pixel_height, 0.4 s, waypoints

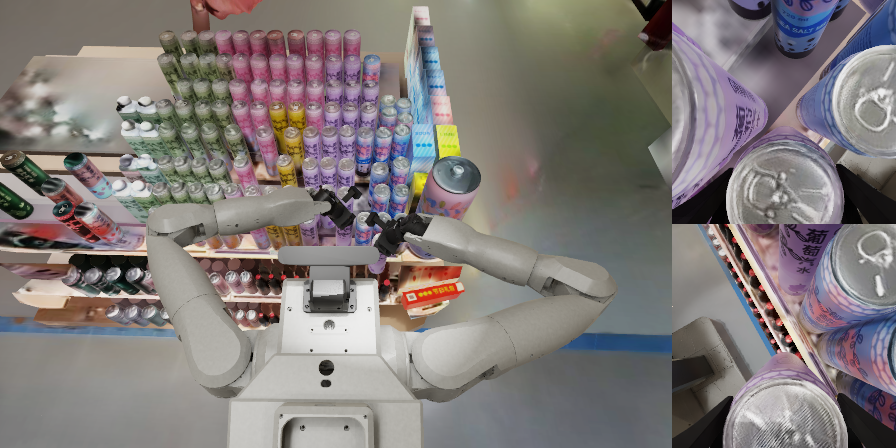R 134 1093 565, -39 89 24, 52 0 85, 61. L 15 1106 673, 36 90 25, 60 -1 -80, 61. Camera 1324, -1 86 50, 100 2 0

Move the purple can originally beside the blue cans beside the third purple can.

R380242231500499500459 L347215233503500496460
